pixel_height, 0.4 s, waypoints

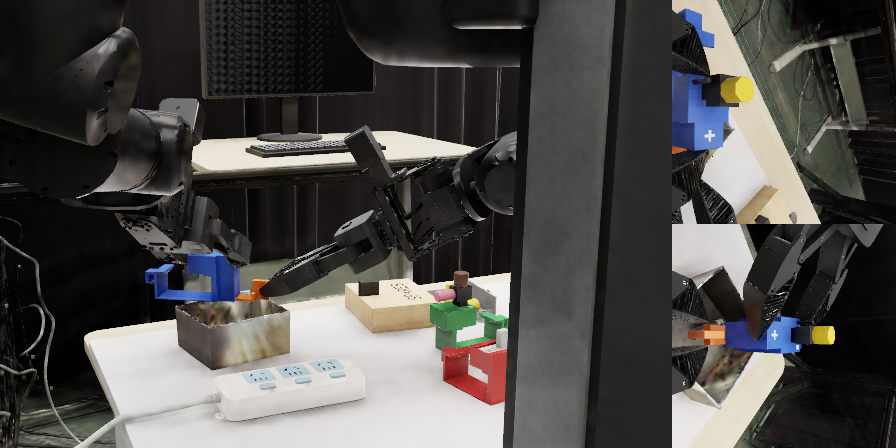R -85 312 1038, -87 47 16, 18 0 98, 19. L -158 280 1050, 15 53 83, 98 0 -18, 60. Camera 400, 0 21 98, 100 0 0

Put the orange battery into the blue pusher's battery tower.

R303276103500498497501 L216259123500501500459
